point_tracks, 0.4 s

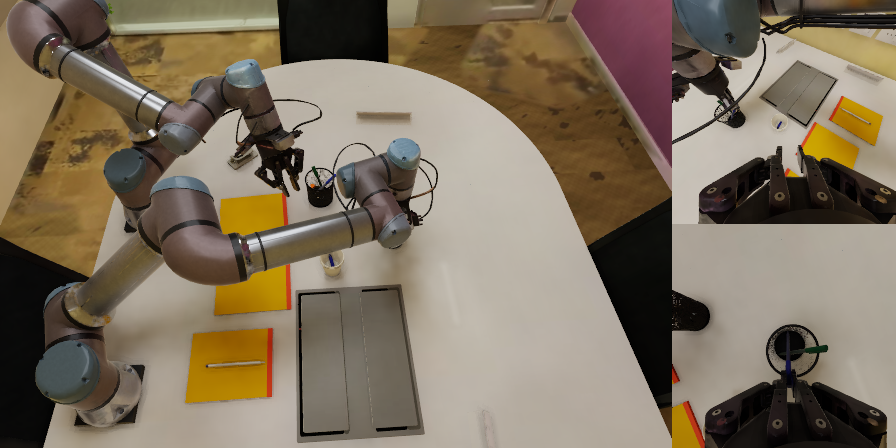R 153 9 1229, -1 56 83, 95 26 -17, 9. L -117 -89 1102, 27 78 57, -77 53 -36, 26. Camera 1142, 0 -56 -83
0: (394.7, 201.9, 1.129)
1: (384.6, 225.8, 1.231)
2: (394.6, 228.5, 1.226)
10: (273.7, 147.7, 1.035)
11: (282.9, 193.5, 1.094)
12: (297.5, 184.5, 1.111)

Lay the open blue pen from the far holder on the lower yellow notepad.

0: (393.8, 193.2, 0.987)
1: (384.3, 221.6, 1.089)
2: (392.0, 223.7, 1.085)
10: (273.7, 147.7, 1.035)
11: (283.0, 193.5, 1.094)
12: (297.5, 184.6, 1.111)
